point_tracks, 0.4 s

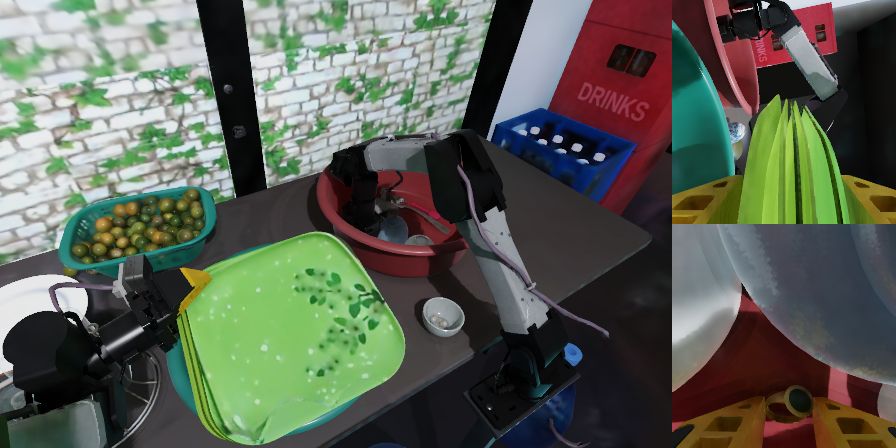R 63 36 909, 0 75 66, 57 54 -61, 23. L -187 93 514, 75 -48 45, 7 -63 -78, 47. Camera 651, 0 -74 -67
0: (363.3, 200.6, 0.830)
1: (355.7, 233.3, 0.922)
2: (366.1, 242.9, 0.896)
10: (120.2, 341.4, 0.460)
11: (200.4, 277.2, 0.488)
12: (210.5, 299.6, 0.540)

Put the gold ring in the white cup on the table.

0: (363.5, 182.7, 0.800)
1: (355.3, 217.8, 0.894)
2: (365.0, 226.6, 0.871)
10: (120.2, 341.4, 0.460)
11: (204.0, 285.2, 0.505)
12: (207.3, 292.6, 0.522)
